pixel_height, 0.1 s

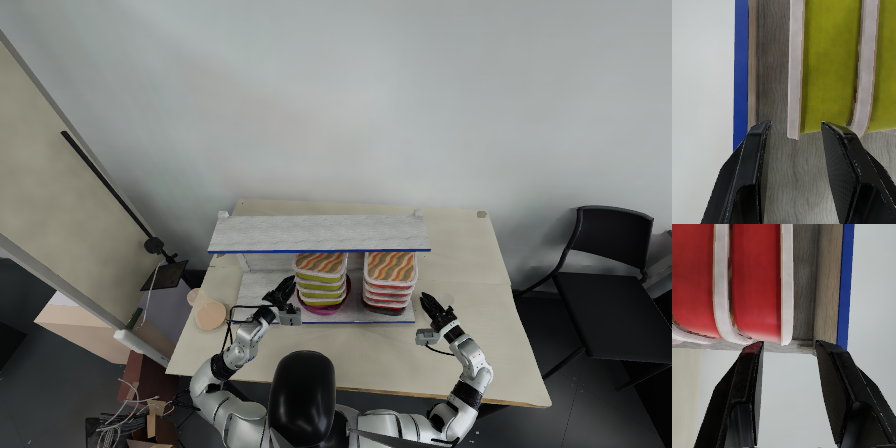R 232 759 384, -50 -2 87, -5 -100 -5, 29. L -131 729 421, 50 9 86, -2 100 -9, 28. Camera 1016, -1 76 65, 100 1 0

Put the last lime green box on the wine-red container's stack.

R424298257500500500501 L290284288499500499501
